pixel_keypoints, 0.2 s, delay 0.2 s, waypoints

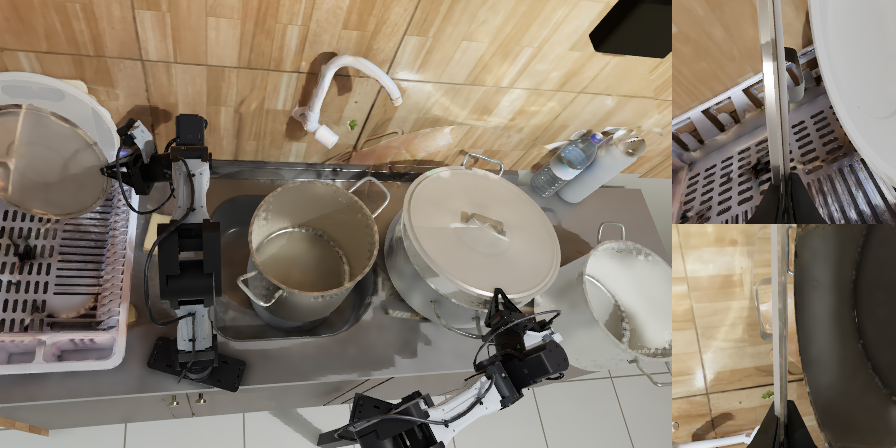R 345 150 1068, 1 -80 61, -22 59 78, 3. L -457 -108 1014, -100 3 4, 1 -62 78, 4. Camera 1161, 22 -43 -88

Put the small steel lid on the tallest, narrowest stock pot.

R664690522655611531644635546 L333418501275417498273425503
